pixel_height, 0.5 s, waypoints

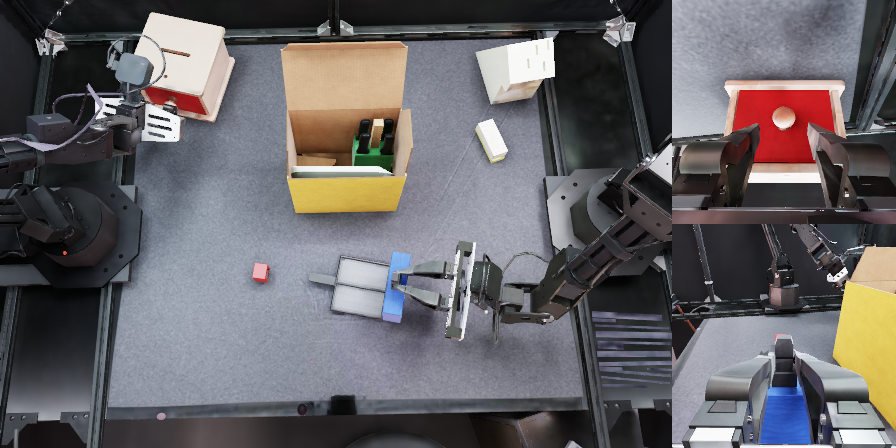R 93 871 166, -98 8 19, 19 -1 98, 16. L -333 931 505, 16 74 65, -97 0 24, 43. Camera 1010, -1 96 29, 100 1 0

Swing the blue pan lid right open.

R412285132505498517484 L163108079500500500501
